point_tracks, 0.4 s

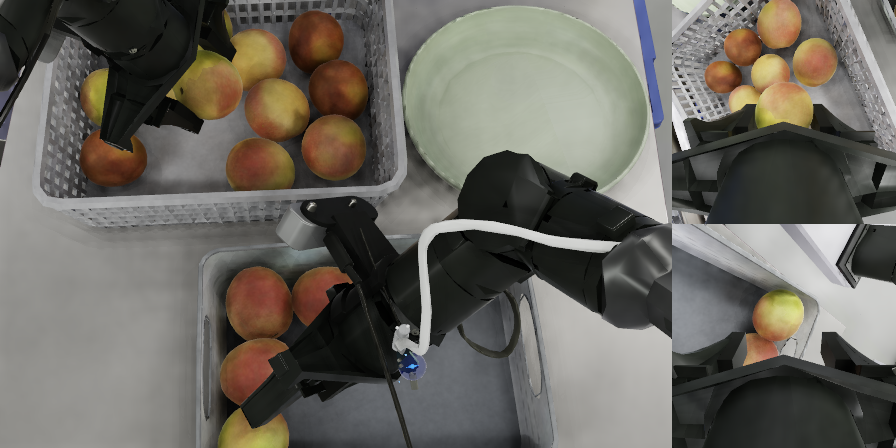R -27 120 661, -63 57 53, -60 8 -80, 63. L -108 -114 761, 31 23 92, -40 91 -10, 52. Camera 726, -2 -47 -88
0: (411.8, 304.0, 0.597)
1: (332.9, 381.2, 0.694)
2: (258.8, 408.2, 0.628)
10: (126.7, 19.3, 0.650)
11: (183.8, 123.9, 0.757)
12: (221.0, 43.9, 0.764)

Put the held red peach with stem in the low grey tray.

0: (460.9, 256.0, 0.583)
1: (364.1, 319.7, 0.685)
2: (299.0, 356.7, 0.617)
10: (125.7, 28.6, 0.610)
11: (207.3, 120.4, 0.719)
12: (244.1, 38.7, 0.714)
